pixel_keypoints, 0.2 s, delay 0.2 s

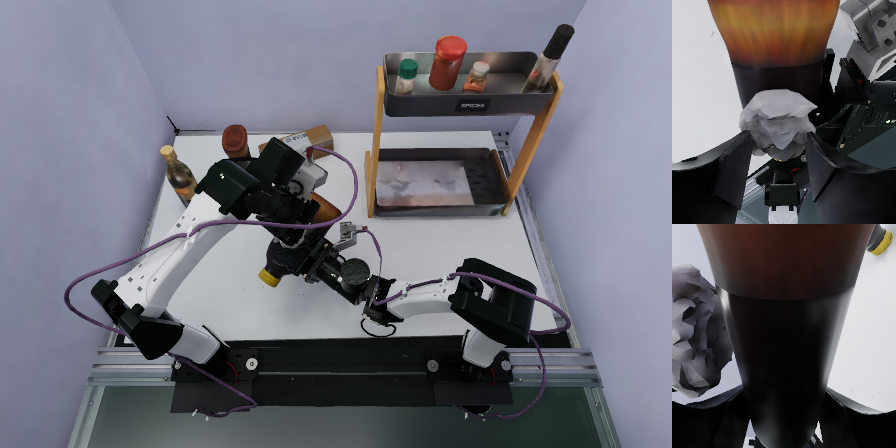R -113 72 845, -76 -55 35, 26 24 94, 54. L -97 12 788, 31 14 94, 75 56 -34, 49. Camera 949, 0 -51 -86

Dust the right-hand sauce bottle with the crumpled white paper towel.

R490594500448545523454548478 L432500521463513528456503508
